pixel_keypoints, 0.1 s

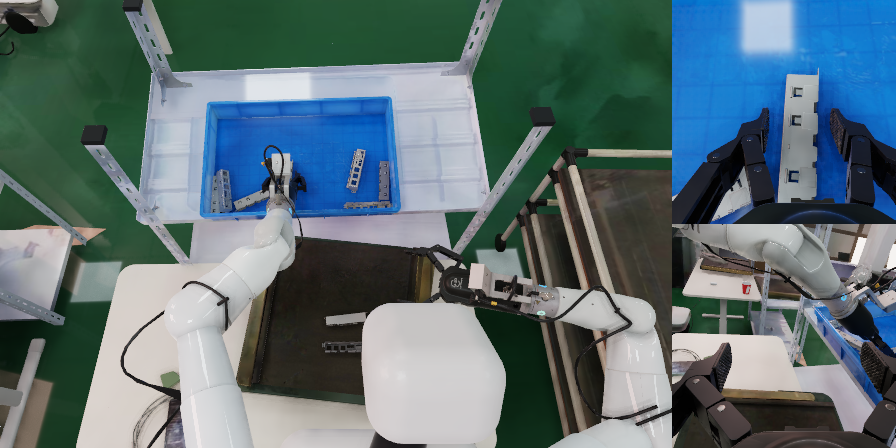R 130 106 881, -97 -15 20, 21 -93 30, 99. L -144 -145 1248, -4 -45 89, 100 -2 4, 50. Camera 1363, -1 -48 -88

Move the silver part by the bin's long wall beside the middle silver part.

L448448499464425499437425499
